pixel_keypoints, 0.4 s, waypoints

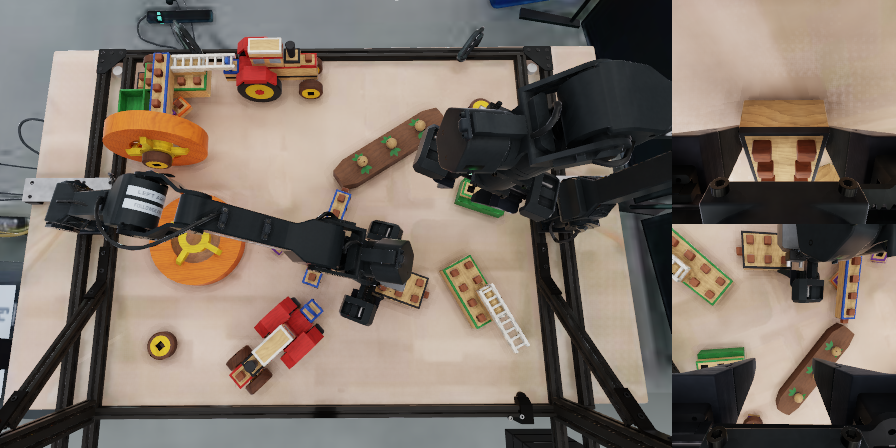R 178 -48 572, -19 20 96, -93 -36 -11, 50. L 96 109 775, 47 34 82, 35 -92 18, 63. Camera 805, 0 -20 -98

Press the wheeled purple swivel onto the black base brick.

R672406500645463501599435500 L523542443554553446547585455
